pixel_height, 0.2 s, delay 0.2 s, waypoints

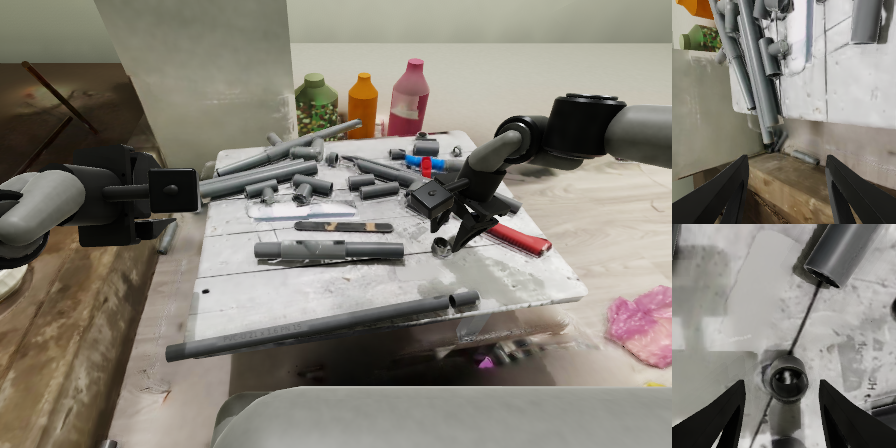R 183 406 363, -21 97 -14, -51 1 86, 46. L -219 287 319, 22 67 70, 6 71 -70, 48. Base. Camera 440, 0 72 69, 100 0 0

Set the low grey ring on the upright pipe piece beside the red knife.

R445241023500500500502 L165199154500500500501 B500500500
